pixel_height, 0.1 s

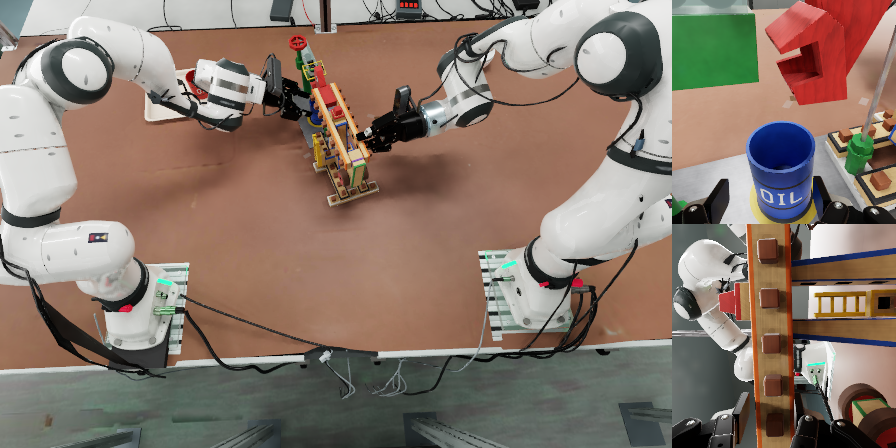R 57 819 581, -94 0 -34, 2 100 -3, 41. L -95 970 833, 85 51 11, 11 3 -99, 73. Camera 1030, -1 92 39, 100 1 0

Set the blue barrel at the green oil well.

R360142211500500500499 L303105072499501498499
